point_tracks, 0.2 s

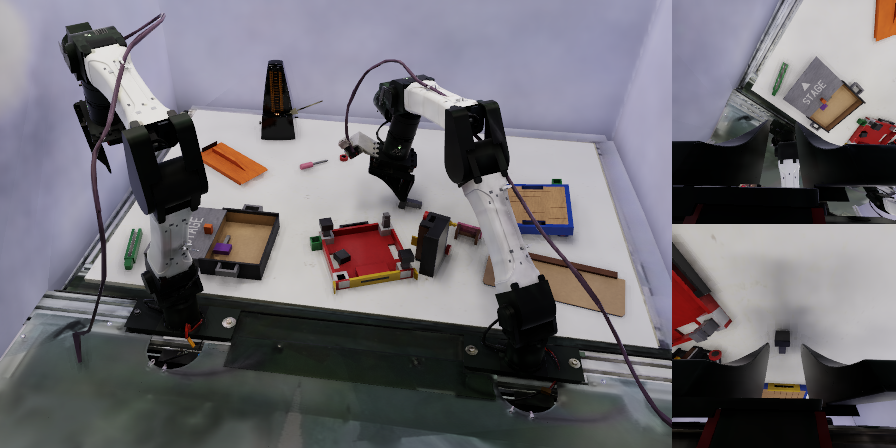R 147 -81 1388, -19 74 65, 10 -64 76, 49. L -398 -119 1119, -20 47 86, 88 -30 37, 40. Camera 863, 0 -77 -63
0: (415.1, 145.1, 1.311)
1: (400.3, 197.7, 1.362)
2: (401.0, 179.6, 1.415)
10: (111.2, 118.7, 1.016)
11: (135.4, 155.1, 1.130)
12: (102.2, 163.7, 1.108)

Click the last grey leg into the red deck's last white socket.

0: (407.3, 143.2, 1.306)
1: (401.5, 197.6, 1.356)
2: (402.9, 179.4, 1.410)
10: (111.2, 118.8, 1.016)
11: (135.4, 155.0, 1.130)
12: (102.1, 163.6, 1.108)
